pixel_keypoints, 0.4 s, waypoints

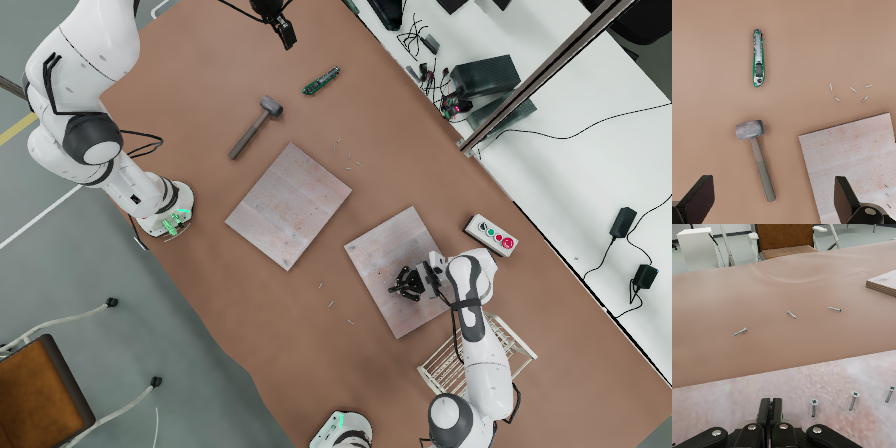R 202 234 1297, -83 36 43, -33 -93 15, 5. L -145 -472 907, 5 13 99, 60 79 -13, 88. Camera 1357, 0 -11 -99

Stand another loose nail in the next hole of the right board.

R587582495557600496556594495
